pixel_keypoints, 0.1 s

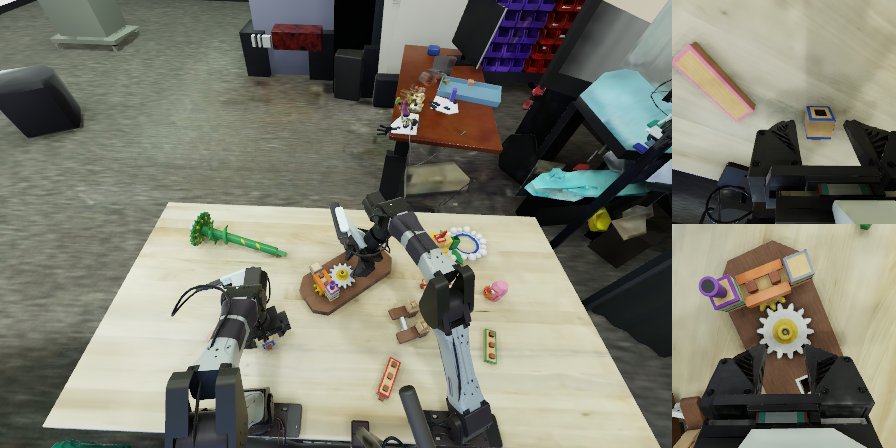R 44 133 891, -50 62 60, -22 -76 61, 48. L -201 326 809, -2 63 78, 91 -31 28, 62. Camera 865, 2 -63 -78

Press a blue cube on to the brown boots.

R535530500516578497511547503 L423646500442660498418676501
